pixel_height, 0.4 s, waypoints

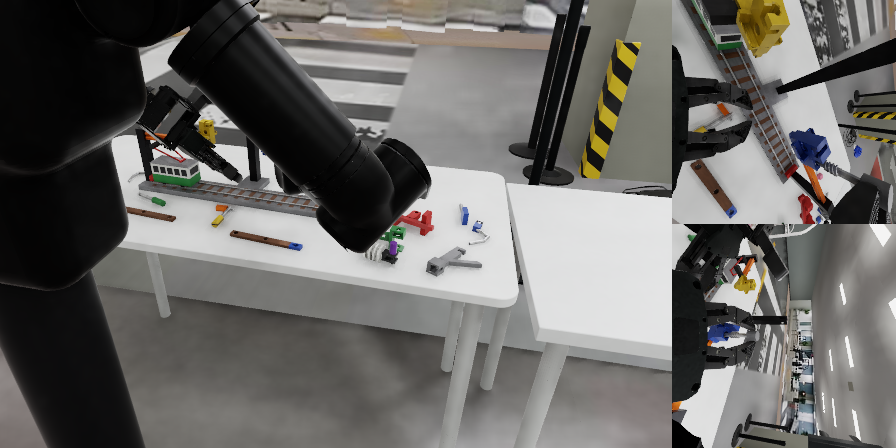R -130 317 1050, -22 1 98, 98 -1 22, 21. L -243 478 1045, 47 77 43, 68 0 -73, 21. Camera 559, 0 50 86, 100 -1 0

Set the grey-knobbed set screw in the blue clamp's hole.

R277115234500500500479 L234177081500500500501
